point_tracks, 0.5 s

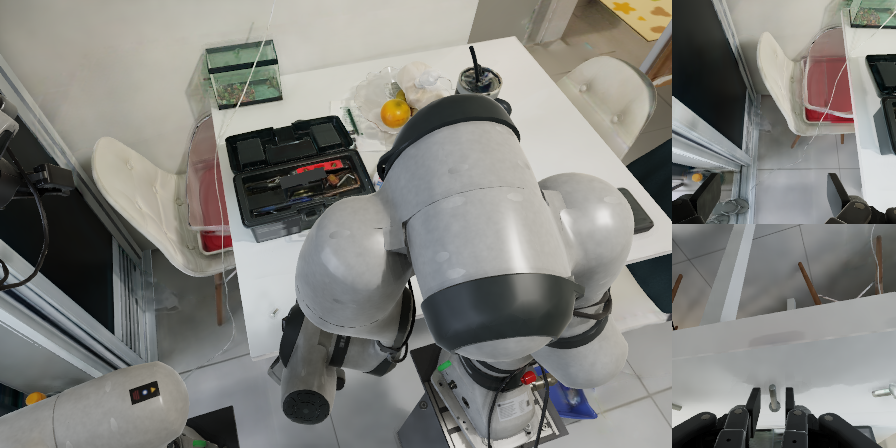R -43 187 982, 0 -22 98, -100 0 0, 25. L -453 -42 672, -13 8 99, 96 -22 15, 89. Camera 934, 0 -56 -83
0: (314.0, 334.1, 0.864)
1: (326.8, 309.1, 0.982)
2: (306.4, 309.0, 0.982)
10: (-16.3, 182.9, 0.553)
11: (73.2, 188.6, 0.680)
12: (-3.5, 204.2, 0.664)

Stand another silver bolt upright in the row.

0: (313.3, 333.2, 0.865)
1: (321.2, 308.7, 0.982)
2: (312.1, 308.6, 0.982)
